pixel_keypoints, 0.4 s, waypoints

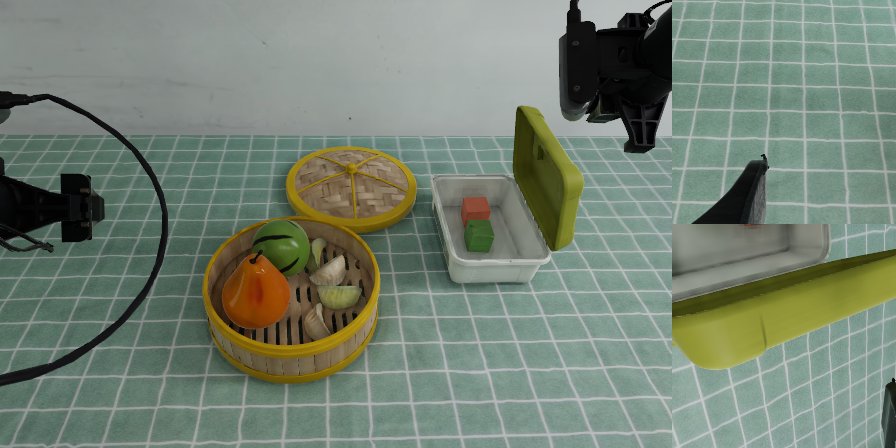R 303 -129 557, 3 21 98, 7 -98 21, 5. L -278 -15 450, -3 -2 100, 100 -1 3, 99. Camera 513, 1 -74 -68

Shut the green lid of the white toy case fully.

R825266523761361519761338517 L119473500270475500140478500
